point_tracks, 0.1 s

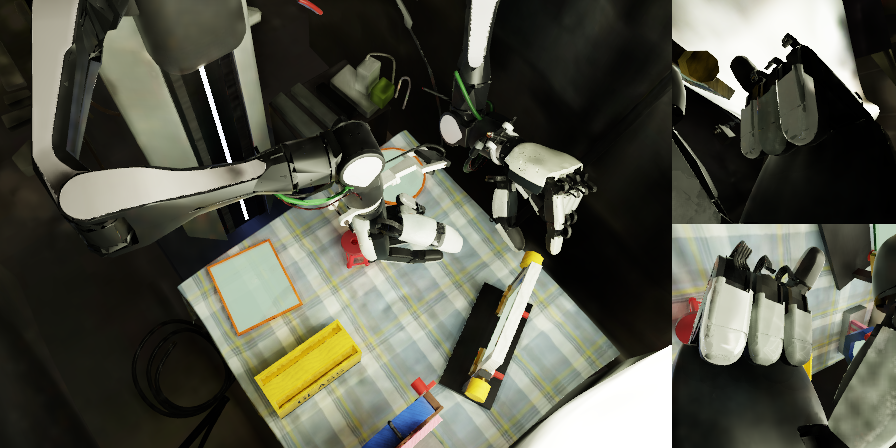R 154 36 849, 69 72 -3, 25 -28 -93, 40, tips 45 104 68, 46 38 74, 24 75 6, 38 73 -9, 50 73 -26. L 295 31 875, -31 92 -25, 63 0 -78, 40, tips 37 -105 73, 39 -39 76, 23 -73 11, 38 -72 -3, 48 -73 -18. Camera 924, 0 -43 -90
0: (385.5, 188.8, 0.852)
1: (435.1, 254.0, 0.877)
2: (452.7, 243.9, 0.821)
3: (0.045, 0.104, 0.068)
4: (0.046, 0.038, 0.074)
5: (0.024, 0.075, 0.006)
6: (0.038, 0.073, -0.009)
7: (0.050, 0.073, -0.026)
10: (553.4, 171.9, 0.905)
11: (554.2, 245.5, 0.852)
12: (517.9, 244.2, 0.898)
13: (0.037, -0.105, 0.073)
14: (0.039, -0.039, 0.076)
15: (0.023, -0.073, 0.011)
16: (0.038, -0.072, -0.003)
17: (0.048, -0.073, -0.018)

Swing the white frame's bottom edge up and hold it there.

0: (385.9, 188.3, 0.853)
1: (435.8, 253.3, 0.876)
2: (452.7, 243.5, 0.823)
3: (0.044, 0.104, 0.068)
4: (0.046, 0.038, 0.075)
10: (553.9, 171.5, 0.904)
11: (557.2, 245.3, 0.849)
12: (517.4, 244.1, 0.900)
13: (0.037, -0.104, 0.073)
